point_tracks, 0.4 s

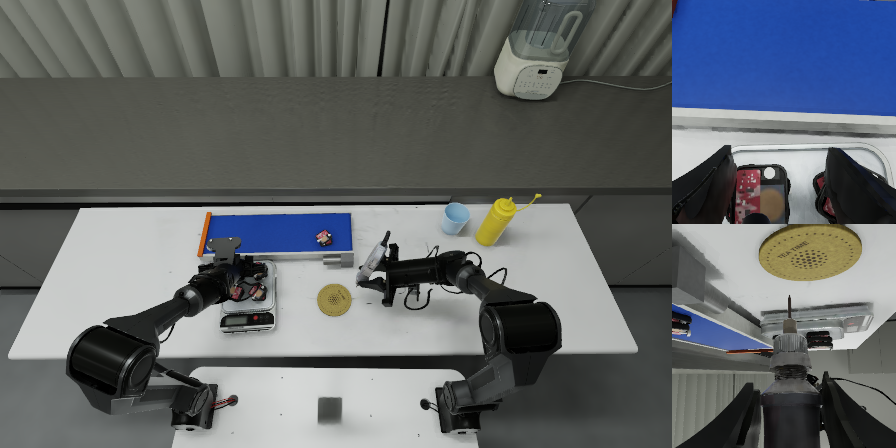R 69 130 888, -84 16 52, -19 81 -56, 33. L -257 100 950, -4 -13 99, 100 -1 4, 50. Camera 933, 0 -57 -82
0: (409.8, 272.1, 0.826)
1: (365.4, 267.2, 0.903)
2: (362.3, 286.1, 0.873)
10: (226.9, 273.6, 0.831)
11: (252.2, 261.4, 0.951)
12: (225.3, 261.9, 0.948)

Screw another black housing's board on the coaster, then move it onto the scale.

0: (409.9, 272.1, 0.826)
1: (364.7, 271.5, 0.896)
2: (363.0, 281.6, 0.880)
10: (245.2, 260.0, 0.839)
11: (276.9, 253.0, 0.951)
12: (251.7, 247.1, 0.962)
